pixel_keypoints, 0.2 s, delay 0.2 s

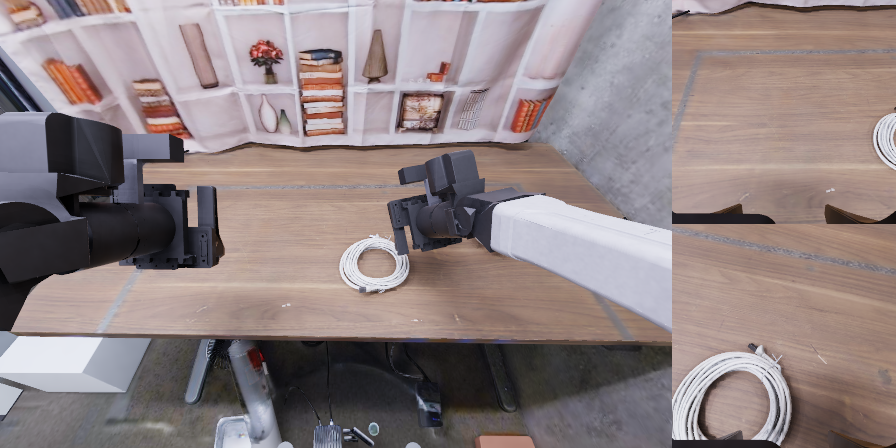R 165 43 574, -14 4 99, 97 -19 15, 74. L -209 42 407, 3 -7 100, 100 1 -3, 73. Camera 544, -1 -69 -72

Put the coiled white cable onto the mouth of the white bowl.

R596541564549547548588533552 L298571500
